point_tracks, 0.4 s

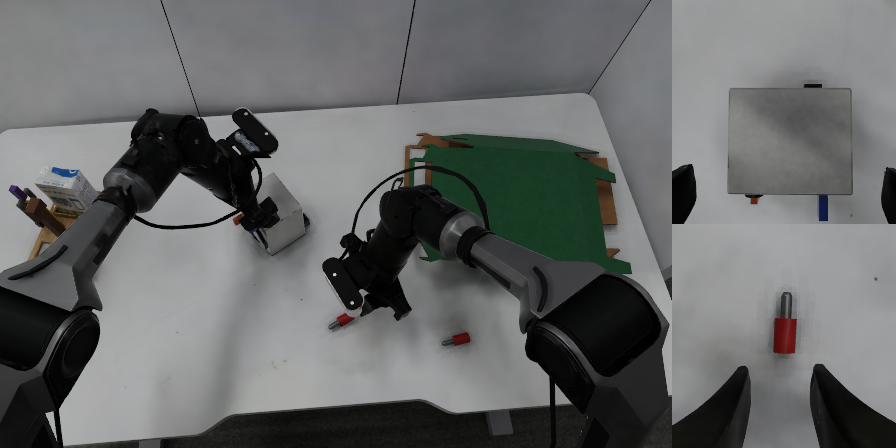R 37 116 809, -27 60 75, -55 -74 39, 30. L -128 -44 812, 28 25 93, 59 72 -37, 99. Camera 845, 0 -45 -89
0: (387.1, 256.4, 0.718)
1: (369.5, 313.0, 0.799)
2: (350.7, 286.8, 0.819)
10: (214.4, 168.0, 0.701)
11: (274.0, 222.9, 0.790)
12: (232.8, 169.1, 0.834)

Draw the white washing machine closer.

0: (384.3, 259.3, 0.725)
1: (366.0, 315.0, 0.806)
2: (347.7, 287.7, 0.826)
10: (214.3, 167.9, 0.701)
11: (274.1, 223.0, 0.790)
12: (232.6, 168.9, 0.834)
